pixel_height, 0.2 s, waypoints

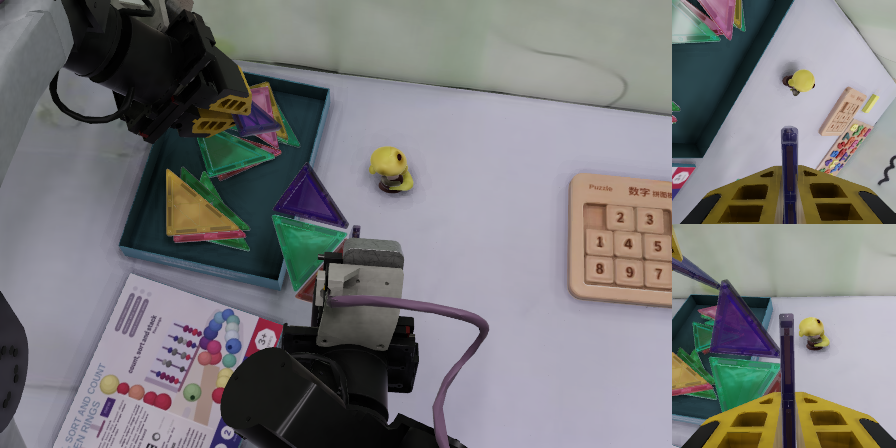R 13 661 204, 3 42 91, 100 5 -6, 5. L -88 649 354, 63 77 3, 70 -59 41, 5. Camera 817, 0 94 35, 100 0 0

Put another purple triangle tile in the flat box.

R362287131477519528495 L205109133516526493495
